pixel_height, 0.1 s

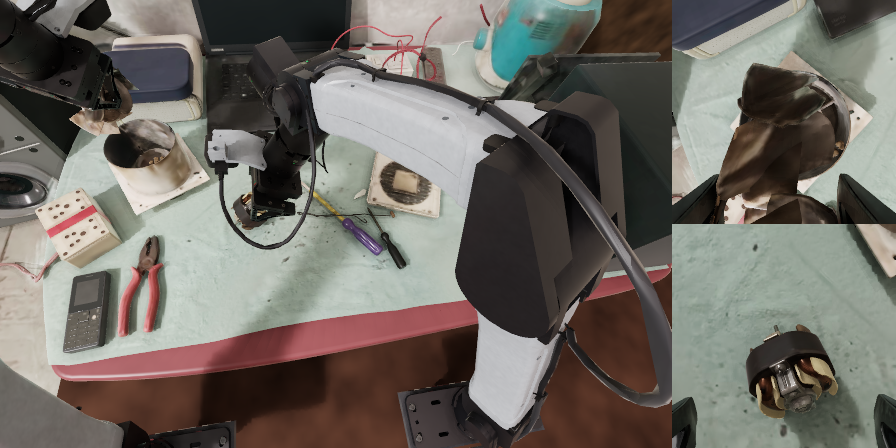R -104 433 279, -52 85 -7, -16 -1 99, 87. L -311 303 346, -6 90 43, 97 16 -20, 55. Camera 533, 6 89 46, 100 -6 0

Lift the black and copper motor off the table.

R250184115503489505501 L095102227501492492459
